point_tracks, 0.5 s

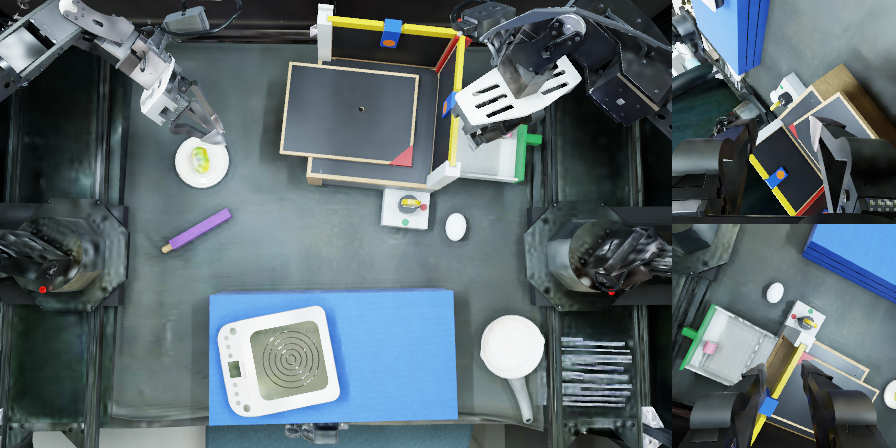R 203 -116 597, -7 29 95, -91 38 -19, 32. L -172 -133 644, 67 49 56, -24 -57 79, 40. Camera 848, 2 -8 -100
0: (528.8, 86.0, 0.482)
1: (501.4, 132.1, 0.601)
2: (469.2, 145.0, 0.592)
10: (143.5, 78.4, 0.577)
11: (218.1, 125.3, 0.667)
12: (219.2, 142.1, 0.620)

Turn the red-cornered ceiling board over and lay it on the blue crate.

0: (544.5, 126.4, 0.470)
1: (506.9, 155.7, 0.592)
2: (480.2, 177.7, 0.581)
10: (167.9, 53.0, 0.641)
11: (236.9, 104.9, 0.711)
12: (235.7, 108.6, 0.656)
